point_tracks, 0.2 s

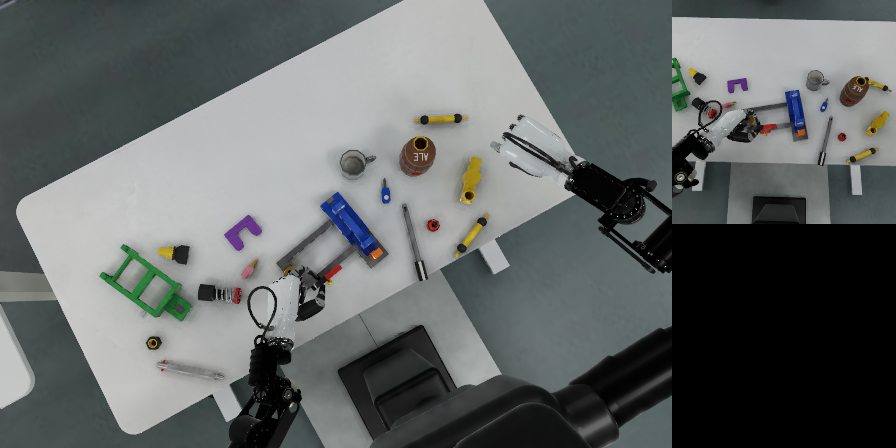R 321 -127 1162, -35 25 90, -73 -67 -10, 26, tips -67 134 179, -67 174 195, -65 125 143, -84 131 131, -103 137 120. L -30 121 1288, 80 -37 47, -49 -86 15, 11, tips 39 118 194, 42 164 208, 45 124 155, 66 127 146, 87 134 139. Camera 1395, 0 -11 -99
0: (547.2, 132.7, 1.054)
1: (514.0, 165.2, 1.164)
2: (497.0, 148.7, 1.160)
3: (-0.067, 0.134, 0.179)
4: (-0.067, 0.174, 0.195)
5: (-0.065, 0.125, 0.143)
6: (-0.084, 0.131, 0.131)
7: (-0.103, 0.137, 0.120)
10: (273.1, 306.3, 1.232)
11: (318.1, 275.1, 1.290)
12: (325.2, 288.0, 1.286)
13: (0.039, 0.118, 0.194)
14: (0.042, 0.164, 0.208)
15: (0.045, 0.124, 0.155)
16: (0.066, 0.127, 0.146)
17: (0.087, 0.134, 0.139)

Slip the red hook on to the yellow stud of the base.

0: (547.2, 132.8, 1.053)
1: (514.6, 165.9, 1.164)
2: (496.3, 148.1, 1.160)
10: (270.7, 308.1, 1.239)
11: (317.9, 278.4, 1.290)
12: (322.4, 286.7, 1.287)
